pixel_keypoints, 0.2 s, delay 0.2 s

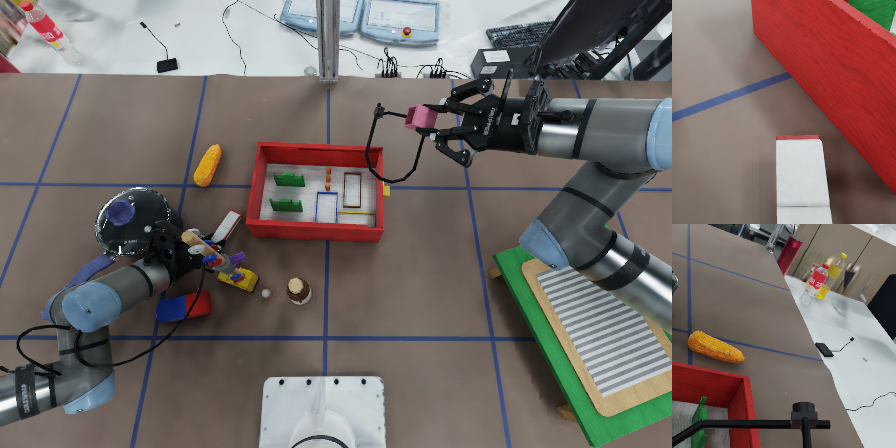R 156 -178 539, -75 -26 61, 25 -96 -10, 35. L -301 43 791, 35 -32 88, 86 48 -17, 28. Camera 788, 1 -36 -93

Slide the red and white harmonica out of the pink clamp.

R665352500589354497592336503 L344556509384529511378523505
